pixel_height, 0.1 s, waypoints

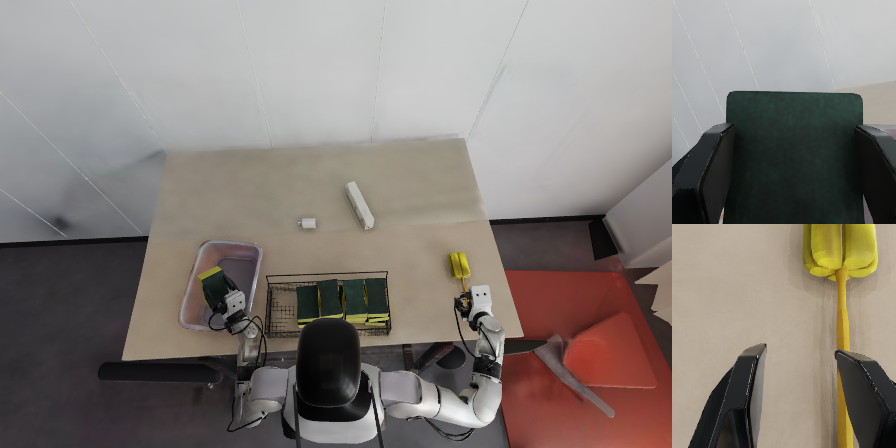R 358 1040 345, -12 68 72, 99 4 12, 36. L -362 958 375, -58 -23 78, 70 35 63, 55. Camera 1110, -2 86 50, 100 2 0

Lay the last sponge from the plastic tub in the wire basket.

R475303070496504495499 L212285164504512508484
